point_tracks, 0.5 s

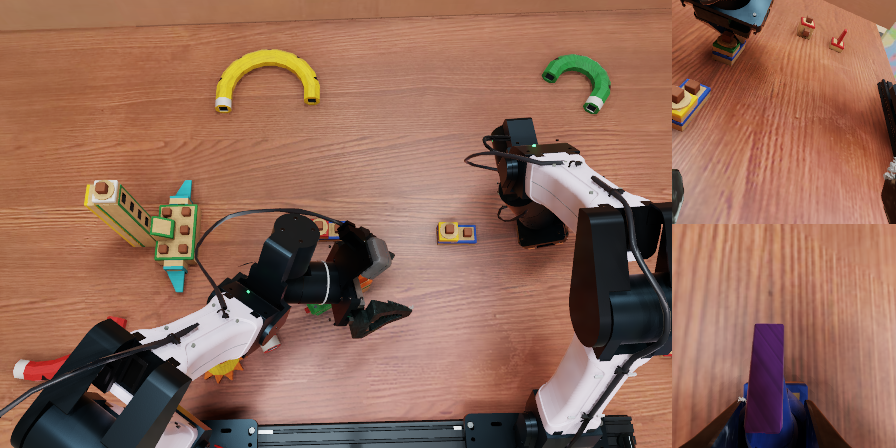R 349 7 924, 52 30 80, 1 93 -36, 27. L 82 85 804, 93 5 36, 19 77 -61, 92. Camera 908, -1 -34 -94
0: (532.3, 204.2, 0.828)
1: (548.4, 215.0, 0.932)
2: (552.7, 242.2, 0.915)
10: (313.8, 282.5, 0.761)
11: (404.5, 318.2, 0.769)
12: (384.6, 252.4, 0.838)

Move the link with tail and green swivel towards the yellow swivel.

0: (531.1, 204.4, 0.826)
1: (549.1, 220.7, 0.926)
2: (550.8, 232.4, 0.919)
10: (297.1, 297.3, 0.769)
11: (386.0, 335.5, 0.777)
12: (369.4, 269.2, 0.847)
